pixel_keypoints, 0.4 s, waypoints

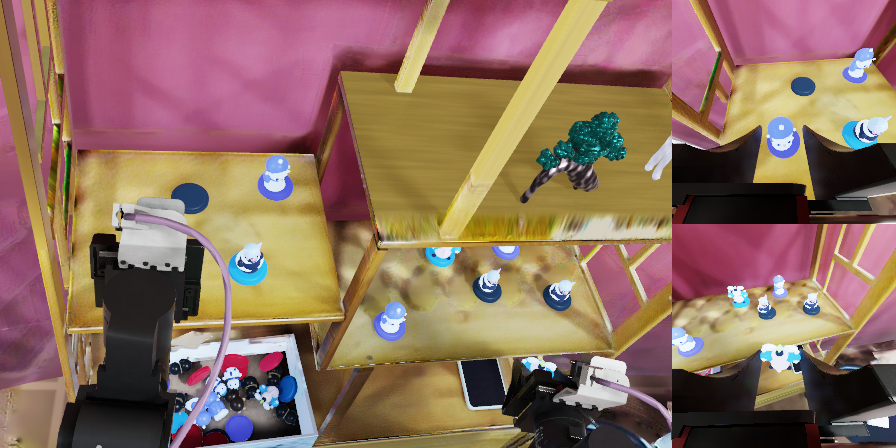R 262 190 920, 8 -74 67, 97 21 11, 48. L -203 33 777, -10 -70 71, 97 7 21, 55. Camera 1158, 22 -57 -79

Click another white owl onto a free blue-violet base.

R710847500686712502714721498 L303688439353542438275534436
